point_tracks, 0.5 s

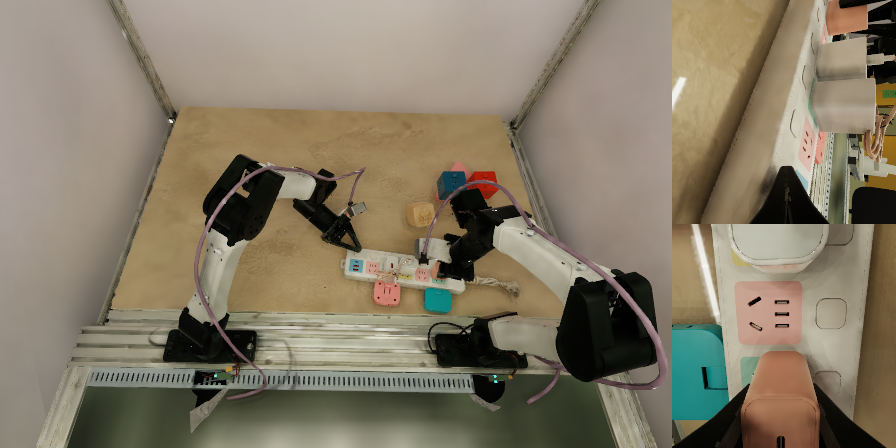R 256 113 847, -21 48 85, 15 -85 51, 28. L 54 61 893, 75 65 7, 21 -14 -97, 0. Camera 838, 2 -51 -86
0: (467.8, 249.8, 0.745)
1: (441.5, 279.4, 0.835)
2: (441.3, 261.5, 0.859)
10: (321.6, 217.2, 0.884)
11: (358.1, 247.5, 0.883)
12: (356.0, 248.1, 0.902)

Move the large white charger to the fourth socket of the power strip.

0: (471.6, 245.2, 0.725)
1: (444.3, 279.0, 0.812)
2: (443.9, 255.0, 0.844)
10: (321.5, 217.6, 0.888)
11: (356.2, 249.2, 0.894)
12: (353.7, 249.4, 0.913)
